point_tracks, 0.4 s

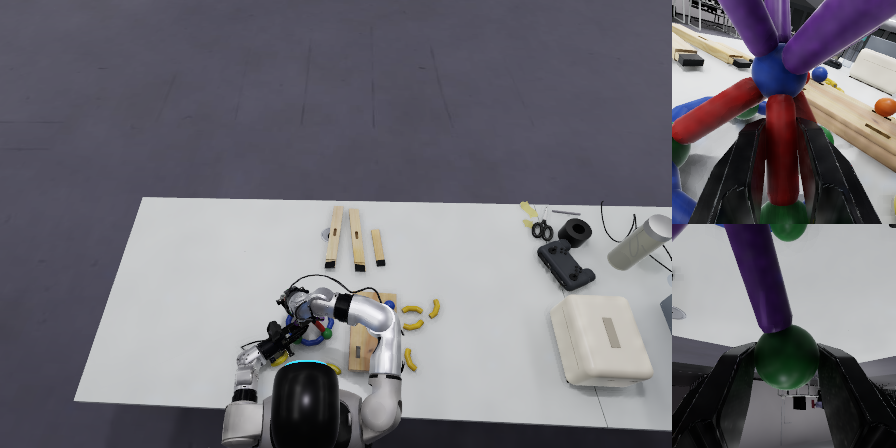R -127 195 1116, -30 0 95, -86 43 -27, 33. L -93 288 1159, 82 -48 30, 54 48 -69, 17. Camera 1184, 0 -54 -84
0: (298.8, 302.8, 1.001)
1: (298.2, 290.1, 1.123)
2: (281.0, 299.5, 1.109)
10: (266.9, 349.3, 1.122)
11: (306.7, 329.3, 1.146)
12: (300.5, 320.9, 1.171)

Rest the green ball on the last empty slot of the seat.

0: (293.0, 294.4, 0.977)
1: (287.5, 285.3, 1.095)
2: (280.9, 288.8, 1.089)
10: (266.8, 349.2, 1.121)
11: (305.0, 327.1, 1.152)
12: (301.6, 322.5, 1.166)
